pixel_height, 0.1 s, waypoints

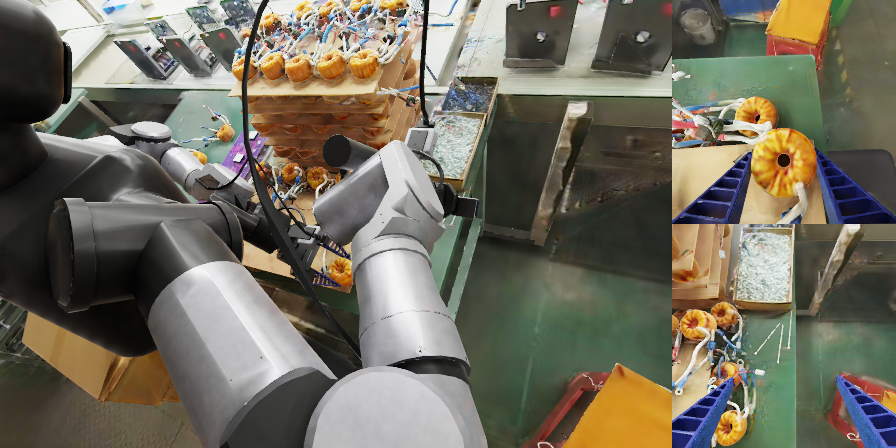R -5 547 366, 22 81 54, 93 0 -38, 103. L -217 668 306, 64 71 -30, -42 0 -91, 60. Camera 746, -28 81 52, 94 33 0

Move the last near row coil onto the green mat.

R433200200 L335264121500500500459
